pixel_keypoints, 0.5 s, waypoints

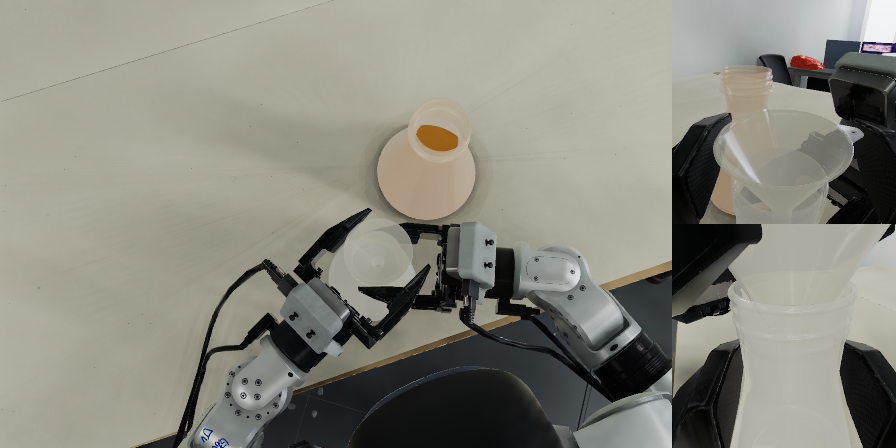R 35 37 853, -100 -8 3, 9 -97 25, 47. L 49 20 802, 71 -70 0, 69 70 -18, 68. Camera 933, 0 -23 -97

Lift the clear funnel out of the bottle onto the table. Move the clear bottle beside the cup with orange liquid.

R663573498533602501538513497 L459674500583573502527490497
